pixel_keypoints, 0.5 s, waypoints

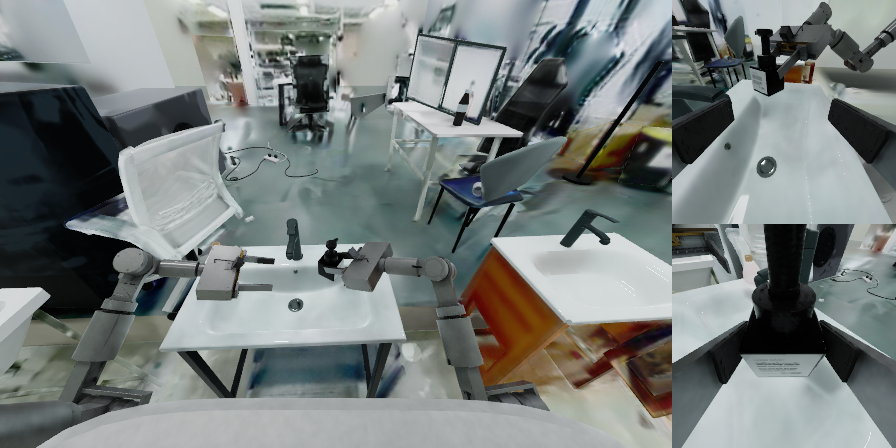R -6 126 747, -78 6 63, 51 -53 68, 63. L -202 150 690, 96 12 27, 15 61 -78, 94. Base. Camera 671, 0 -79 -61

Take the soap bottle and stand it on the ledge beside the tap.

R508555566490542632500537573 L350557514394575553395540531 B500500500
